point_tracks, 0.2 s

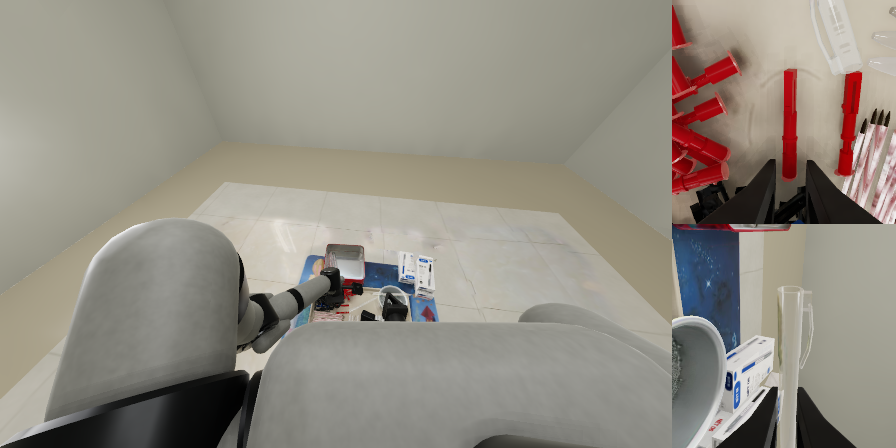R 189 259 672, 2 -46 89, 0 -89 -46, 9. L 4 335 784, 10 83 55, 2 55 -83, 15. Base. Camera 808, 0 -70 -71
0: (398.0, 328.5, 0.566)
1: (388.4, 299.2, 0.679)
2: (389.5, 293.5, 0.666)
10: (334.1, 285.6, 0.718)
11: (337.2, 308.1, 0.770)
12: (336.9, 300.5, 0.798)
base: (0.000, 0.000, 0.000)

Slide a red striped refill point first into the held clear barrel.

0: (398.0, 328.5, 0.566)
1: (388.5, 298.7, 0.678)
2: (389.4, 294.0, 0.667)
10: (336.5, 286.1, 0.704)
11: (338.2, 306.9, 0.765)
12: (337.9, 299.2, 0.791)
